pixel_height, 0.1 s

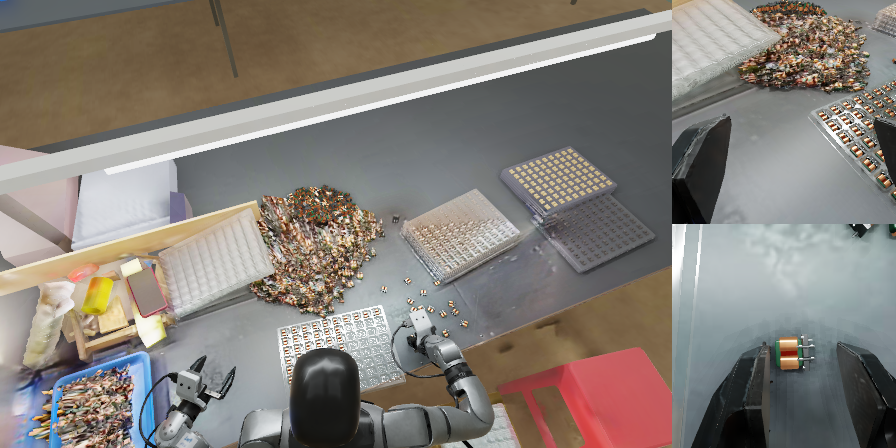R 228 1118 366, -16 87 47, 95 0 33, 35. L -298 952 243, 34 25 91, 94 -9 -33, 80. Camera 1133, -1 82 57, 100 1 0

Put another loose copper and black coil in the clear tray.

R414338013500500500465 L218365182
